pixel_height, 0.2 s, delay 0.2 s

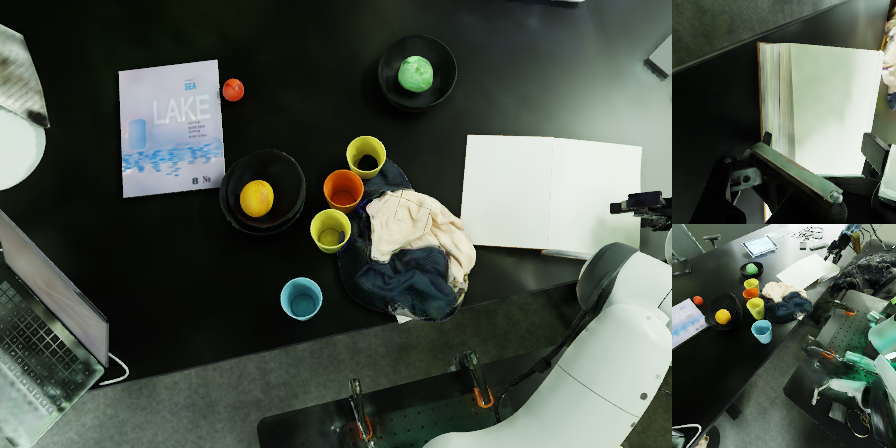R 564 1345 438, -70 70 9, -70 -71 10, 88. Camera 1384, 0 95 30, 100 0 0

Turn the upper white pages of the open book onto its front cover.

R614220037501498499499
